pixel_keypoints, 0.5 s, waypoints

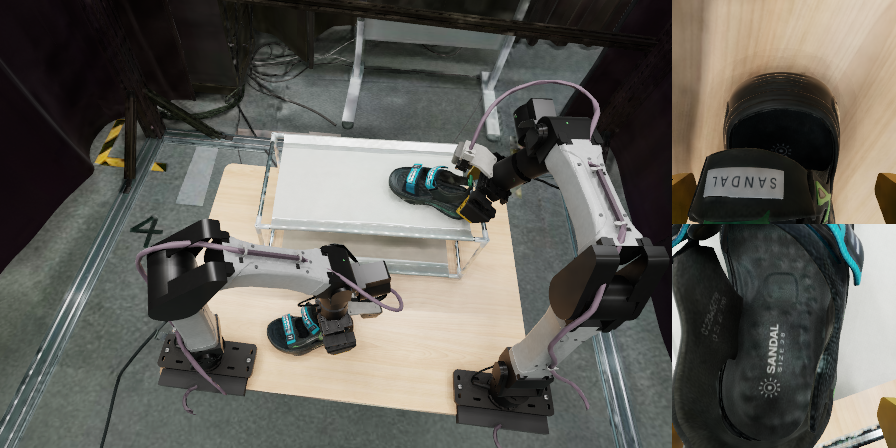R 275 -65 840, -48 30 82, 38 -78 50, 94. L -7 210 870, -3 54 84, 26 82 -51, 93. Camera 904, 3 -53 -85

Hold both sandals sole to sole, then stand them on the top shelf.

R670428515618491517630432514 L497621524502690519489614522
